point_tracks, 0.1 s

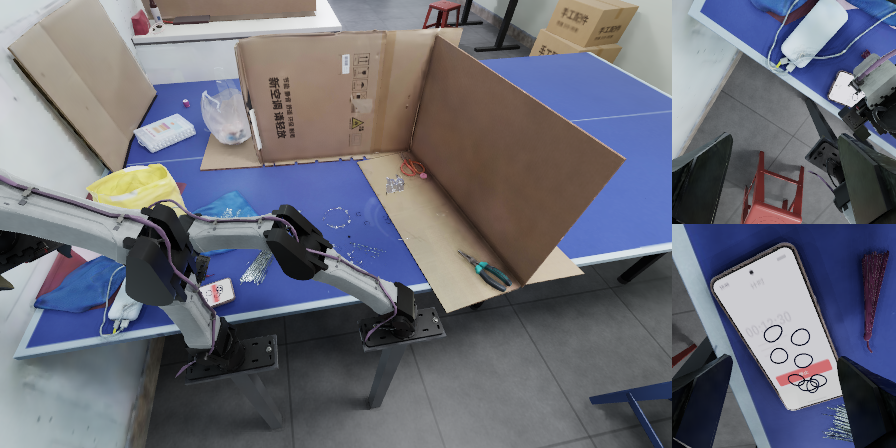R -373 180 836, -38 61 69, 2 -74 67, 87. L -526 74 555, -38 27 88, 71 -53 47, 87. Camera 793, 0 -67 -75
0: (198.1, 268.8, 0.752)
1: (187.9, 311.0, 0.800)
2: (200.9, 275.0, 0.871)
10: (-3.3, 253.5, 0.449)
11: (69.1, 248.9, 0.580)
12: (-1.3, 285.2, 0.530)

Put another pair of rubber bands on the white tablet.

0: (195.2, 262.4, 0.731)
1: (182.3, 305.5, 0.777)
2: (195.7, 268.7, 0.848)
10: (-3.2, 253.4, 0.449)
11: (69.2, 248.8, 0.580)
12: (-1.3, 285.1, 0.530)
